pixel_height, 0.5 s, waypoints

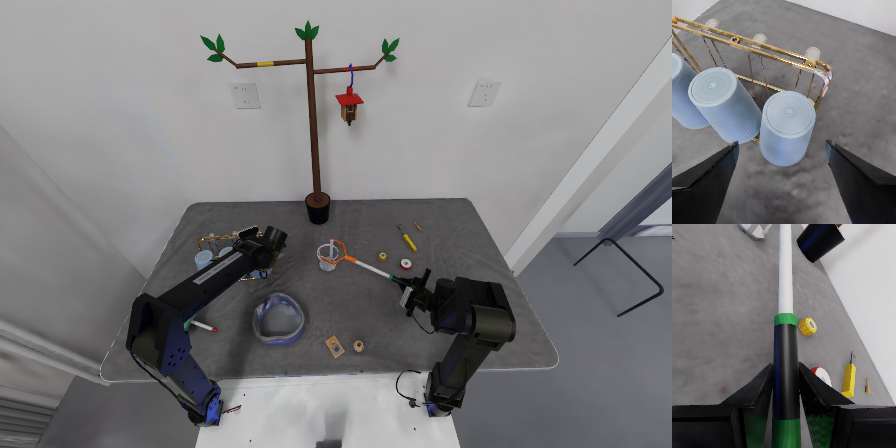R 245 833 490, -47 43 77, 39 -68 62, 20. L -257 709 517, -39 71 59, 85 2 53, 76. Camera 880, 0 73 68, 100 -1 0

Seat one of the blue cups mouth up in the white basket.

R403283047500500500480 L257253135500500500501
